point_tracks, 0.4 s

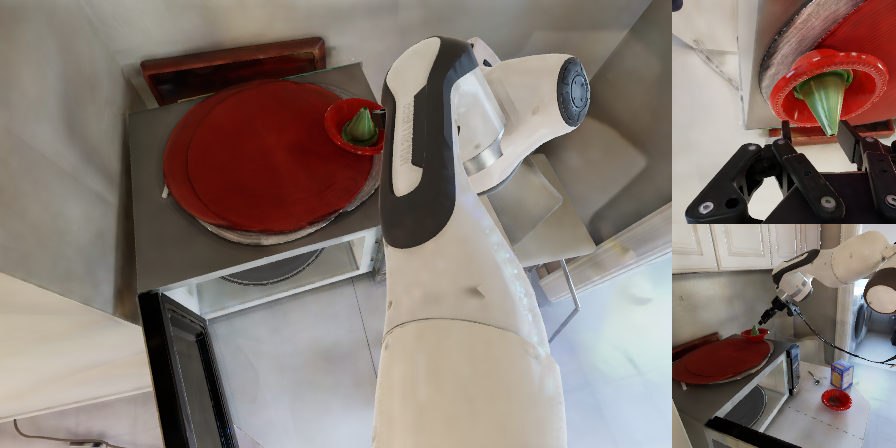R 94 -205 670, -44 -20 88, -86 39 -34, 48. Camera 923, 0 -45 -89
0: (430.2, 107.8, 0.565)
1: (401.6, 107.9, 0.682)
2: (371.8, 118.4, 0.659)

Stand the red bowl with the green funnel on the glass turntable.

0: (437.7, 134.9, 0.572)
1: (411.8, 129.4, 0.689)
2: (380.9, 126.6, 0.661)
